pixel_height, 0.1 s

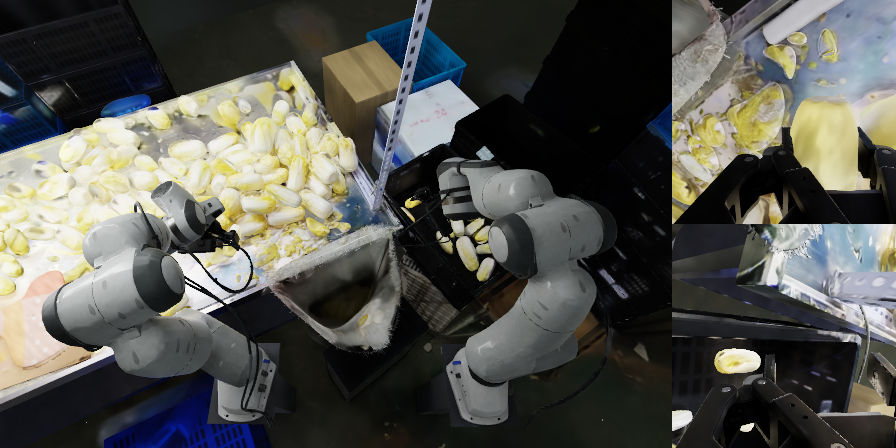R 271 1129 715, -52 76 38, -54 -64 54, 72. L -390 1107 548, 29 96 -4, -95 29 10, 47. Camera 1228, -2 87 50, 100 3 0

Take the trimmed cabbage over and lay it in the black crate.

R417210120504495506499 L237245119498502495460
